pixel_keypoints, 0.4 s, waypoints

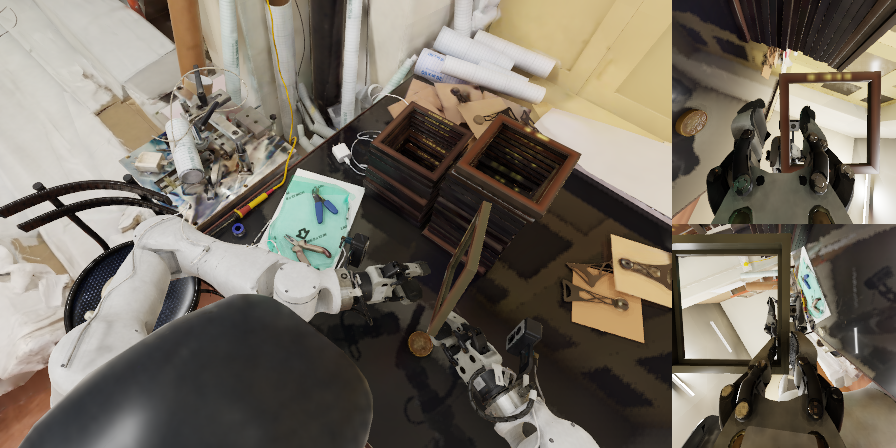R 189 165 645, -44 -66 61, -15 72 68, 18. L 163 104 708, 95 -9 31, 15 -73 -67, 43. Camera 836, 0 -49 -87

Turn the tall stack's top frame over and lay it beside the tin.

R652731500607633510604643491 L550596503611569507600597501
